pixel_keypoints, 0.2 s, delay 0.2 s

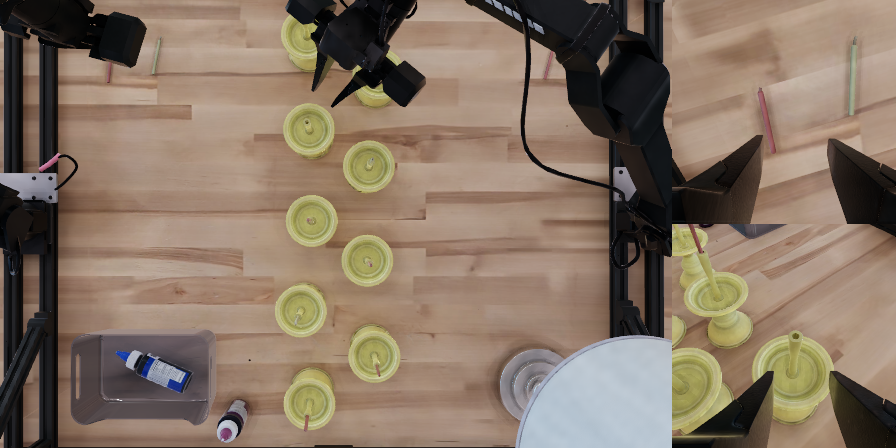R -10 -172 710, -51 62 60, -77 -64 2, 28. L -338 -253 786, 10 5 99, 95 28 -11, 33. Camera 852, 0 0 -100

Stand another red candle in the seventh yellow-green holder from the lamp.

R543185500507322500477284500 L218178504283241505245232502
